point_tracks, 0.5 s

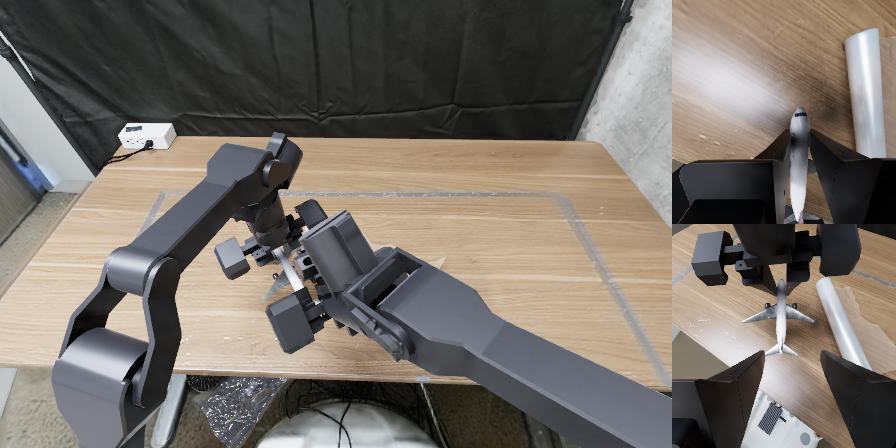R -17 99 526, -33 7 94, 86 -39 33, 51. L -99 61 651, 4 53 85, 86 -45 24, 14. Camera 631, -1 -68 -73
0: (356.0, 302.6, 0.413)
1: (303.2, 302.4, 0.515)
2: (345.2, 280.6, 0.538)
10: (267.9, 222.1, 0.549)
11: (289.8, 253.0, 0.655)
12: (272.9, 261.9, 0.647)

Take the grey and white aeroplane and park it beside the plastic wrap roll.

0: (355.9, 303.1, 0.413)
1: (302.8, 303.0, 0.514)
2: (345.3, 280.9, 0.538)
10: (287.2, 236.2, 0.625)
11: (305.3, 270.4, 0.718)
12: (297.4, 276.5, 0.711)
